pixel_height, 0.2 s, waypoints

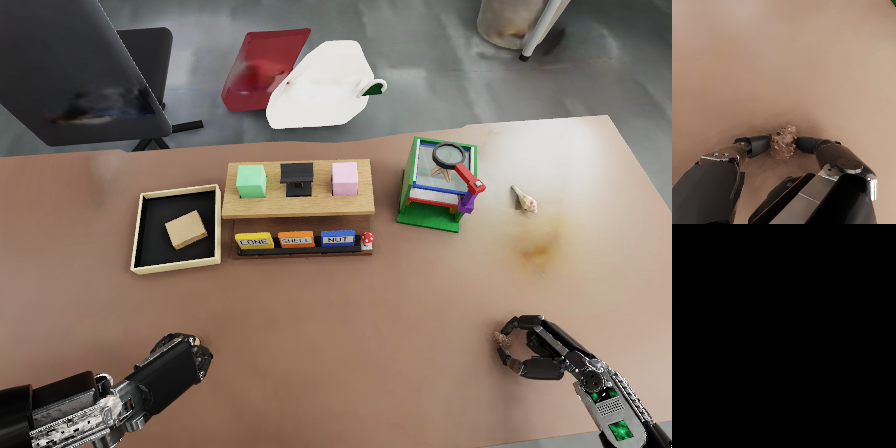R 306 654 101, -65 71 26, 37 1 93, 23, tips 15 26 148, 1 70 144, -6 34 78, -21 38 75, -39 42 75. L -249 586 67, -18 82 55, 95 0 31, 52, tips -46 6 141, -34 80 137, -20 31 71, -5 35 68, 12 40 69. Camera 667, 0 89 46, 100 0 0

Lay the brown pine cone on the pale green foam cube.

R509338040500499500477t500500500m500500500 L180357081500500500498t500500500i500500500m500500500l500500500
